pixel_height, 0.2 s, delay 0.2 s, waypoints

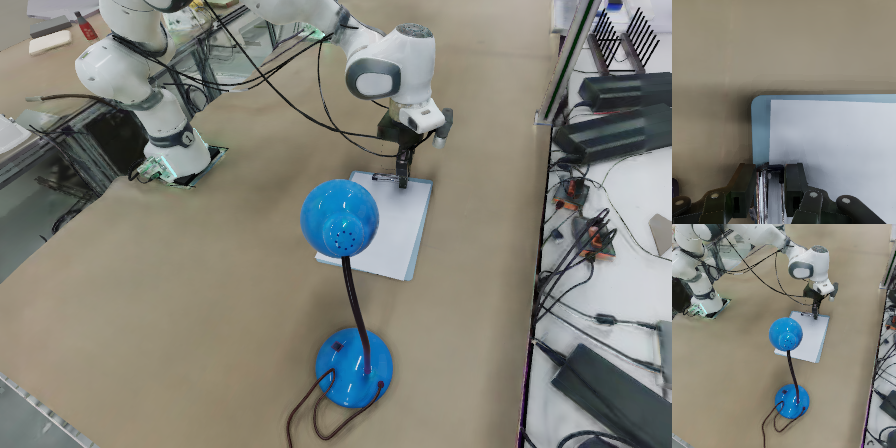R 111 623 681, -2 100 -3, -31 -3 -95, 25. Camera 648, -9 75 65, 99 12 0

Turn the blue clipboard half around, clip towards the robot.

R378172034498454499490
